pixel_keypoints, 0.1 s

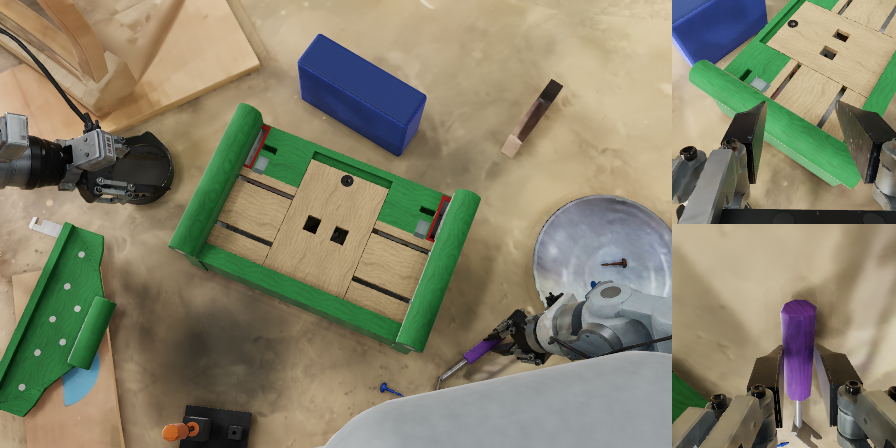R 267 206 1189, -39 26 88, 59 81 2, 21. L -250 -72 988, 75 3 66, 20 94 -26, 45. Camera 1221, 0 -27 -96

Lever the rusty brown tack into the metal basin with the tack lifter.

R699666500649668500659688500 L244415500330459499323392501
